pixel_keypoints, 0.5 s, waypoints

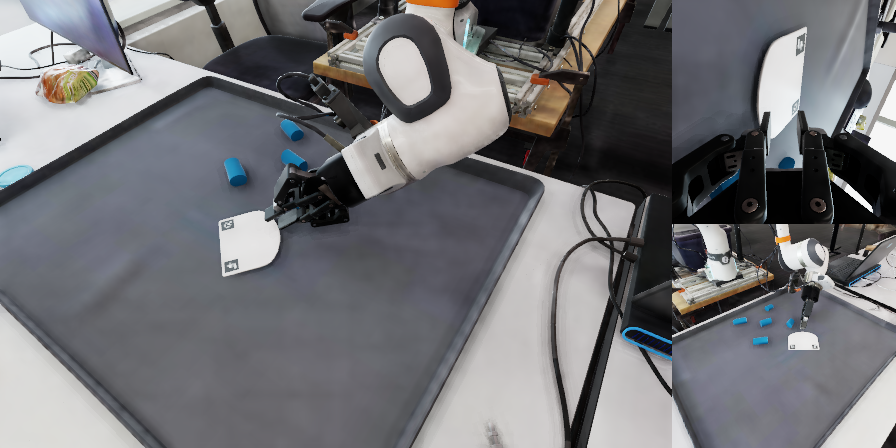R -86 -11 620, -80 39 46, -60 -42 -68, 26. Camera 474, -6 -69 -72

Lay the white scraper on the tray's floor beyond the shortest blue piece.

R530357409473438431441400401
